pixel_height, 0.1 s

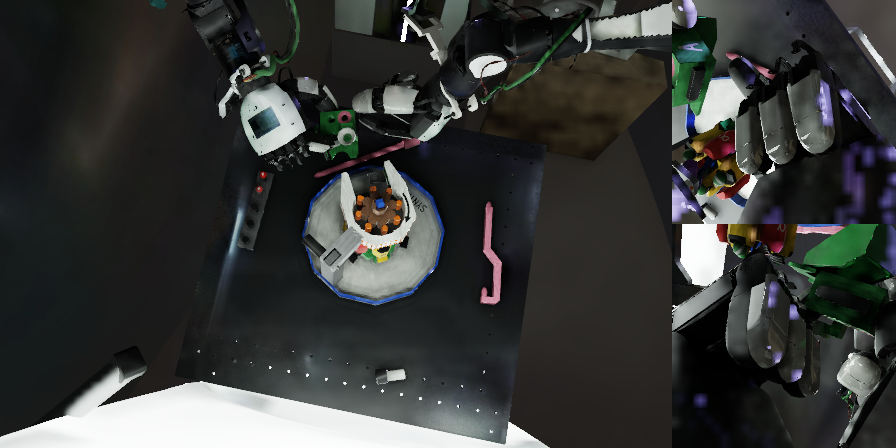R -5 1066 437, 88 47 10, -10 -3 99, 33, tips 19 101 73, 20 42 78, 16 74 8, 35 72 0, 52 73 -14. L 46 1053 453, -91 19 -37, 17 98 8, 46, tips 33 -104 70, 30 -32 72, 20 -72 11, 36 -69 -3, 50 -67 -14. Camera 1182, 0 97 25, 100 0 0

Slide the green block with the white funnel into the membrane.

R331124115500500500467t500500500i500500500r500500500 L364110127501502499497t500499500i500501500m500500500
